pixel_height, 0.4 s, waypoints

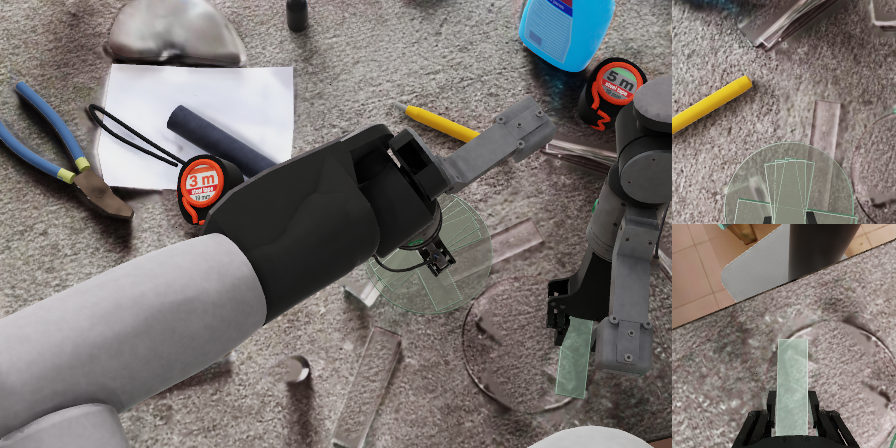R 251 1023 204, -7 90 -43, -98 1 19, 29. L 93 1013 300, 17 98 11, 58 -1 -82, 33. Camera 1050, 0 95 30, 100 0 0

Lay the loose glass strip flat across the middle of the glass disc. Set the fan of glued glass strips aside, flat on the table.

R476275044501470500486 L307316048501500500483
